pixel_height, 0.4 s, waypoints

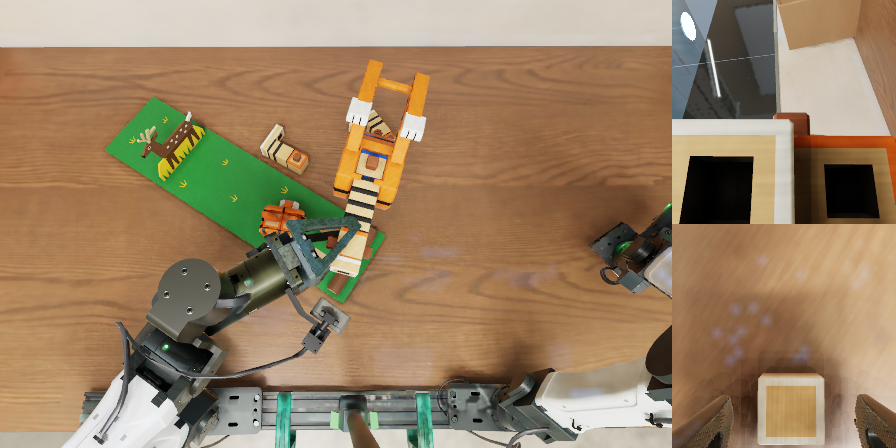R 536 760 199, 40 87 28, 59 -1 -81, 60. L 15 474 153, 87 -1 50, -5 99 10, 63. Camera 784, 0 95 33, 100 0 0

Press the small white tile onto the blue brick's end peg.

R620255026500500501440 L346209260482468516459
